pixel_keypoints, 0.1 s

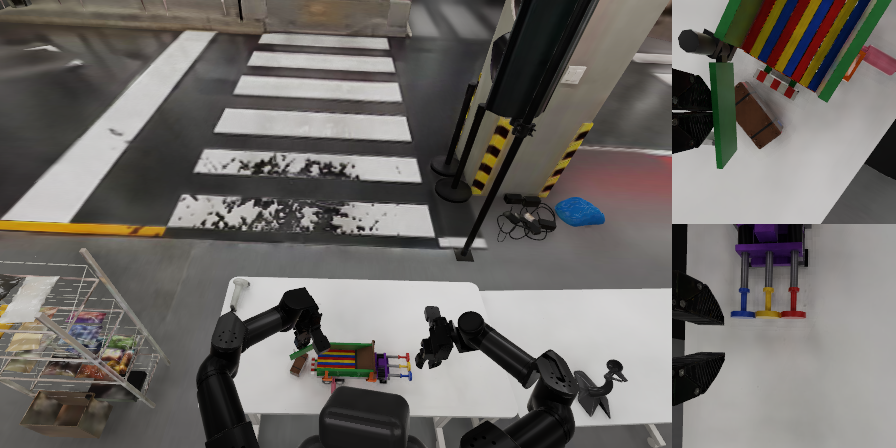R 325 509 1242, -4 69 72, 100 3 2, 25. L -134 467 1315, -19 74 65, -85 22 -49, 0. Camera 1398, 3 -69 -72

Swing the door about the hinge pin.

R597688500584708500593709500 L469659496464687494469683495
